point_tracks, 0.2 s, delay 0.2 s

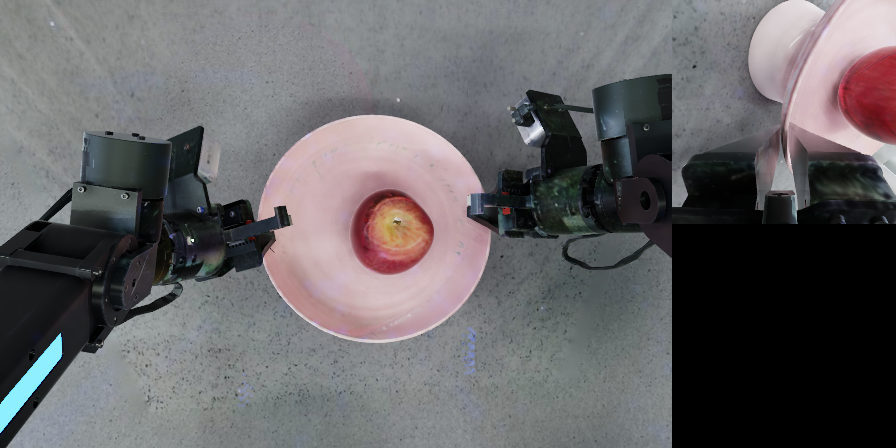R 143 -12 646, -55 5 84, -84 -4 -54, 6. L -70 14 634, 52 -6 85, -82 23 52, 6. Camera 719, 0 -22 -98
0: (584.4, 203.0, 0.545)
1: (489.1, 212.5, 0.653)
2: (470.3, 211.3, 0.639)
10: (173.5, 250.1, 0.532)
11: (253.9, 241.2, 0.641)
12: (274.5, 235.4, 0.627)

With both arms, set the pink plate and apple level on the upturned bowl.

0: (608.7, 213.4, 0.543)
1: (506.4, 221.1, 0.649)
2: (491.8, 220.3, 0.637)
10: (197.7, 261.3, 0.531)
11: (276.6, 249.6, 0.639)
12: (292.6, 245.1, 0.628)
